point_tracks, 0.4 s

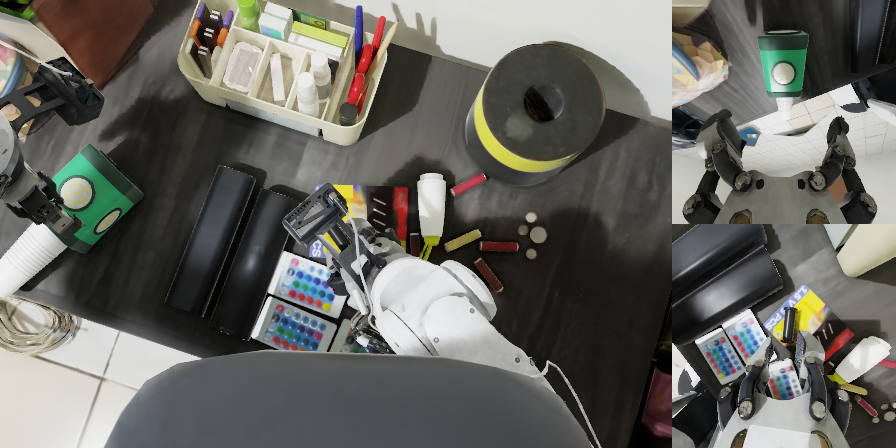R 10 28 1030, -37 -27 89, 75 -66 11, 31. L -330 -37 914, -1 18 98, 72 69 -12, 116. Camera 1065, 0 -17 -99
0: (385.4, 278.1, 0.924)
1: (328.9, 259.9, 1.028)
2: (359.6, 232.8, 1.033)
10: (-8.1, 162.3, 0.796)
11: (77.4, 232.4, 0.906)
12: (-5.8, 148.3, 0.922)

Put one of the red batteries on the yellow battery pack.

0: (427.7, 279.0, 0.909)
1: (370.4, 263.1, 1.016)
2: (401.6, 236.8, 1.022)
10: (-8.0, 162.4, 0.796)
11: (77.5, 232.7, 0.906)
12: (-5.8, 148.4, 0.923)
